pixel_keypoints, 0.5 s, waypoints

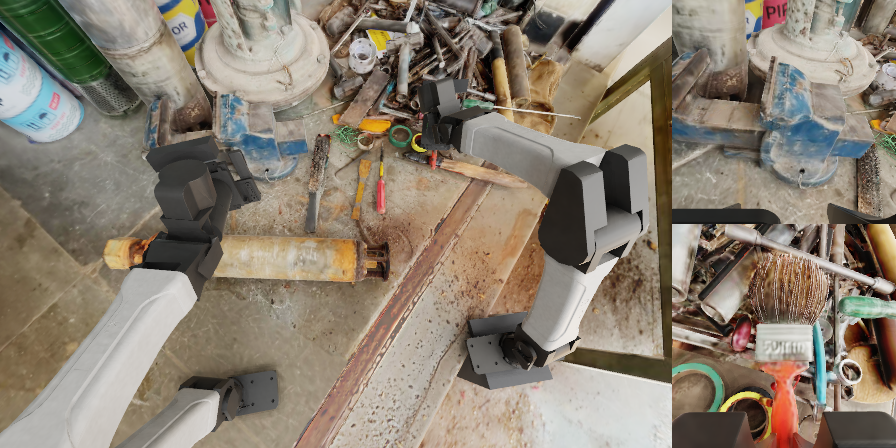R 265 -215 733, 29 -37 88, 96 10 -27, 12. L -211 -85 562, -13 -68 72, 98 -21 -3, 74. Camera 663, 0 -35 -94

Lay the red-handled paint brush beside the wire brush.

R593383381584370396593372403 L388497500419432500377446500
